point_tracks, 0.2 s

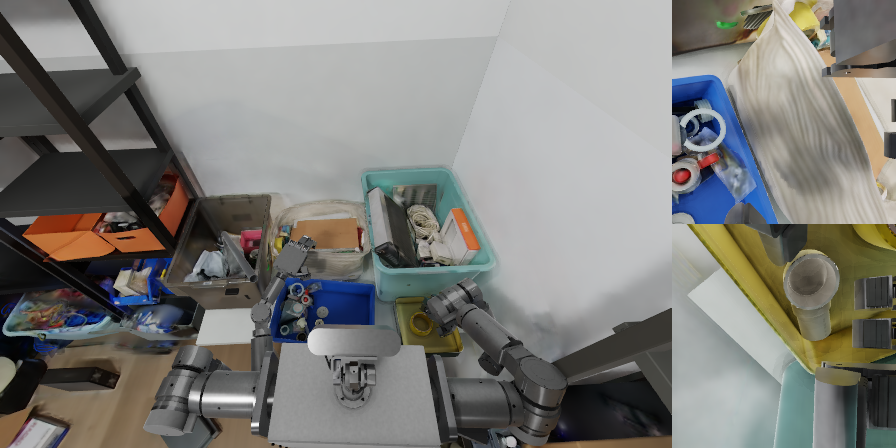R 449 392 1172, 44 44 79, 35 72 -60, 51, tips -59 -62 139, -72 -121 139, -48 -139 137, -6 -90 64. L -131 161 1156, 19 50 85, -3 -86 51, 118, tips -61 51 145, -88 182 129, -68 210 123, -11 105 33. Camera 1214, -3 -66 -75
0: (436.8, 310.4, 1.078)
1: (436.2, 308.2, 1.193)
2: (445.8, 323.3, 1.151)
3: (-0.059, -0.062, 0.139)
4: (-0.072, -0.121, 0.139)
5: (-0.048, -0.139, 0.137)
6: (-0.006, -0.090, 0.064)
10: (296.1, 250.4, 1.054)
11: (305.4, 247.5, 1.191)
12: (304.4, 277.9, 1.120)
13: (-0.061, 0.051, 0.145)
14: (-0.088, 0.182, 0.129)
15: (-0.068, 0.210, 0.123)
16: (-0.011, 0.105, 0.033)

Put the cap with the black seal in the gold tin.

0: (436.8, 310.4, 1.078)
1: (436.0, 307.9, 1.194)
2: (446.1, 323.7, 1.151)
3: (-0.059, -0.063, 0.139)
4: (-0.072, -0.120, 0.139)
10: (296.1, 250.4, 1.054)
11: (305.4, 247.2, 1.192)
12: (304.4, 278.3, 1.119)
13: (-0.061, 0.052, 0.145)
14: (-0.088, 0.181, 0.129)
15: (-0.068, 0.209, 0.124)
16: (-0.011, 0.105, 0.032)
